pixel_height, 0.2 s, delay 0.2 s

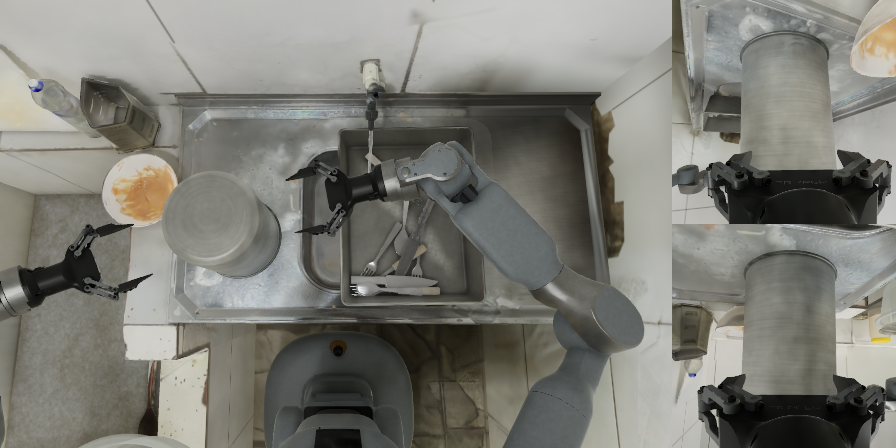R -91 789 176, -94 29 -17, 18 1 -98, 102. L -363 779 92, 84 38 40, -42 -1 91, 101. Camera 1423, 0 98 18, 100 0 0

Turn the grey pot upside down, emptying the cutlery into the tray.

done
